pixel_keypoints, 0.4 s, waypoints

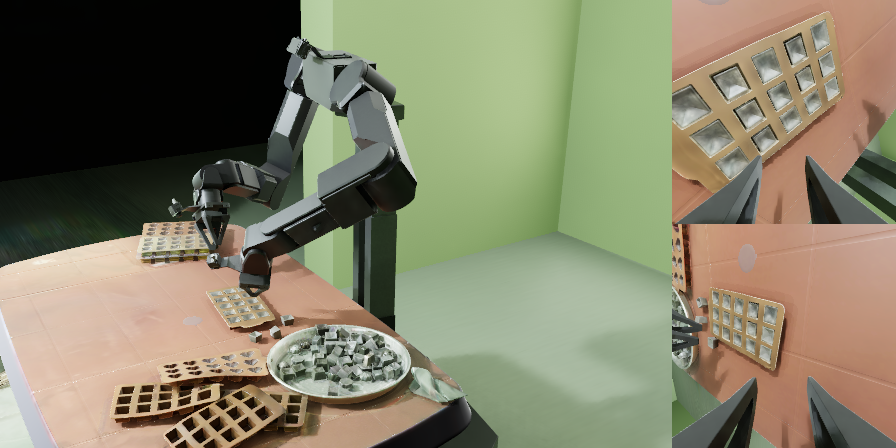R -302 48 1910, 16 95 -27, -47 31 82, 39. L -186 143 1745, -13 60 79, 2 -79 61, 33. Base. Camera 810, 0 -94 -34

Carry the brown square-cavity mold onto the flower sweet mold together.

R372490475383551470379563467 L432573479421597479426625485 B500500500
